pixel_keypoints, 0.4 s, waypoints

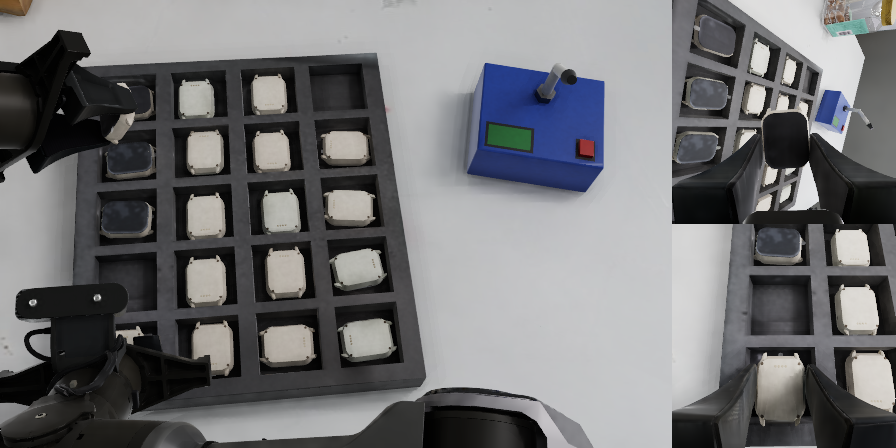R -189 111 679, -10 -15 98, 99 -6 9, 37. L -197 -93 654, 63 -6 78, 63 -54 -55, 38. Camera 724, 5 -41 -91

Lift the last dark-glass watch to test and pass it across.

R260767515248697511326688514 L137328500284312504258364495
